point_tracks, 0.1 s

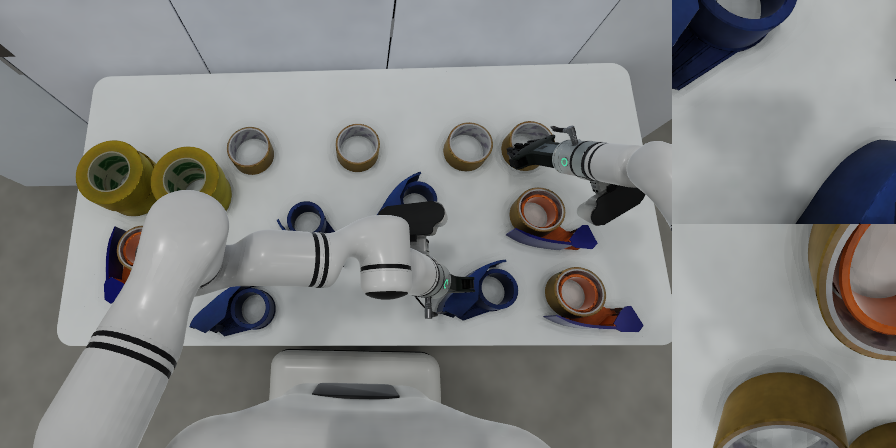R 352 -145 837, -21 -25 95, -87 48 -7, 6. L 209 113 757, 47 22 86, 89 -10 -45, 0. Camera 849, -4 -24 -97
0: (558.6, 156.2, 0.723)
1: (520.9, 147.3, 0.838)
2: (509.8, 153.5, 0.836)
10: (435.9, 280.4, 0.654)
11: (459.5, 287.3, 0.752)
12: (448.1, 287.6, 0.761)

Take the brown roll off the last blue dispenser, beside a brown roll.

0: (555.8, 156.2, 0.728)
1: (516.9, 147.6, 0.841)
2: (508.4, 152.3, 0.840)
10: (438.2, 280.4, 0.648)
11: (462.0, 287.3, 0.746)
12: (450.5, 287.7, 0.755)
